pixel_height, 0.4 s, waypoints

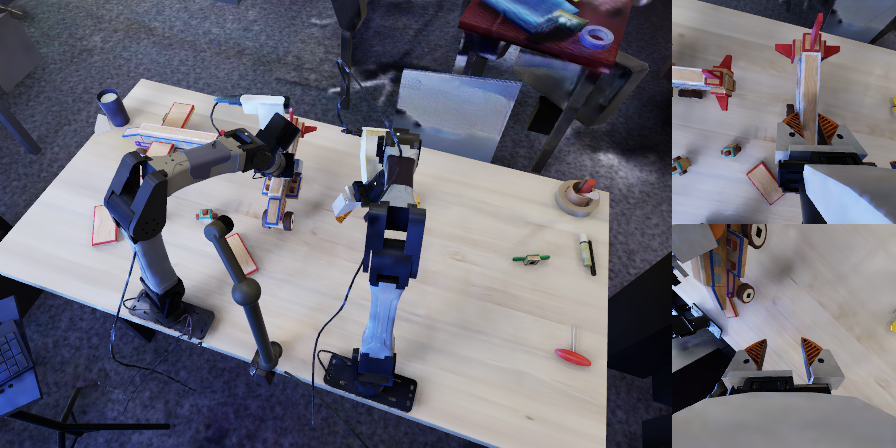R 49 913 592, -44 90 -2, 85 43 32, 71. L -136 907 747, 10 82 56, 99 -2 -13, 31. Camera 1037, 0 85 53, 100 0 0

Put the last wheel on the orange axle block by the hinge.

R356219124500500500501 L283170123499501502469
